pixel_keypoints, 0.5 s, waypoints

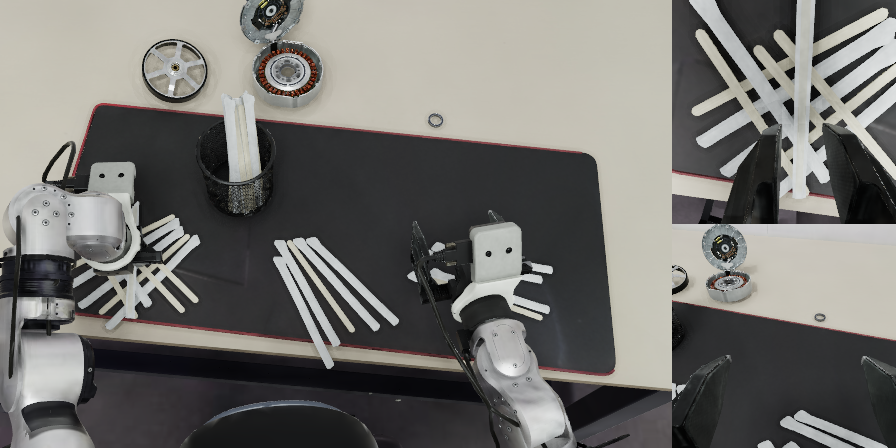R 129 2 815, -19 -80 56, 98 -14 13, 82. L -243 40 876, -6 23 97, 100 -5 8, 24. Camera 861, 6 -42 -91

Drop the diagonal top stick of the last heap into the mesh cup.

R652647500571513500665491500 L274535521313565518279567518
